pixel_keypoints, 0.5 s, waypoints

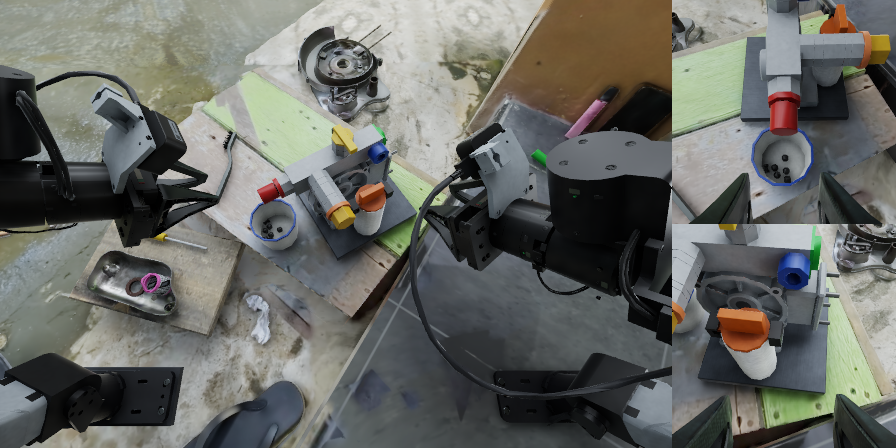R 138 -28 402, -48 -31 82, 79 -57 24, 51. L -165 -43 382, 67 -11 73, 51 79 -34, 34. Camera 692, 0 -39 -92

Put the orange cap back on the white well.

R699511493584488490626439493 L240453500373471502359425498
